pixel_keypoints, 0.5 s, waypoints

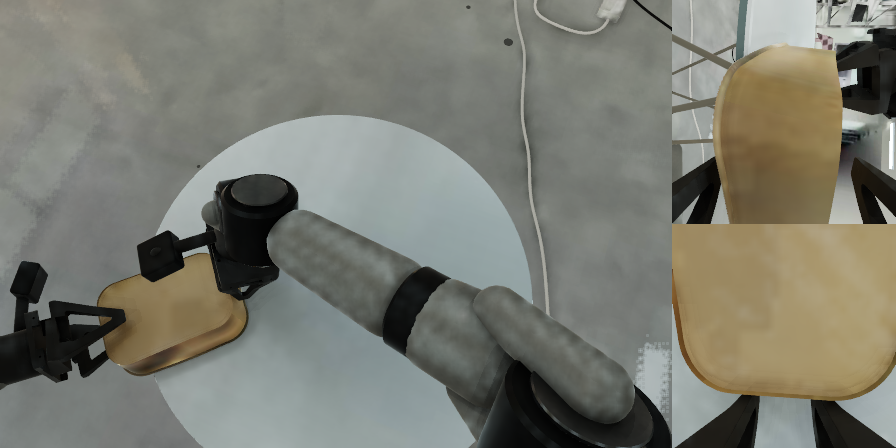R -119 72 698, -14 59 79, -32 -79 53, 33. L -264 126 687, 92 -24 30, 18 -42 -89, 78. Base. Camera 709, -3 -36 -93

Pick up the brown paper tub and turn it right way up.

R405504499411617498401559502 L180699500281642517290665487 B500500500
